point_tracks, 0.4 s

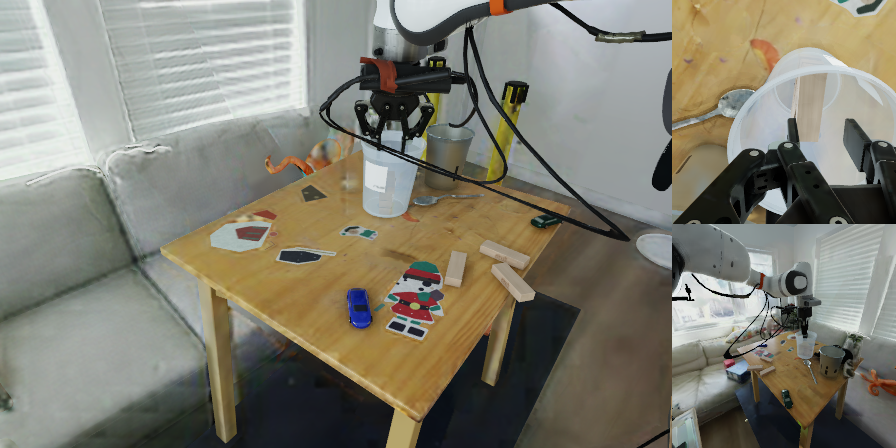R 101 -135 798, 0 81 58, -100 -5 6, 40. Camera 420, 0 -85 -52
0: (395.9, 86.1, 0.728)
1: (406.8, 151.6, 0.796)
2: (374.1, 150.4, 0.800)

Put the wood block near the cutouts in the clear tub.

0: (414.0, 50.4, 0.690)
1: (425.7, 126.2, 0.739)
2: (389.4, 124.7, 0.746)
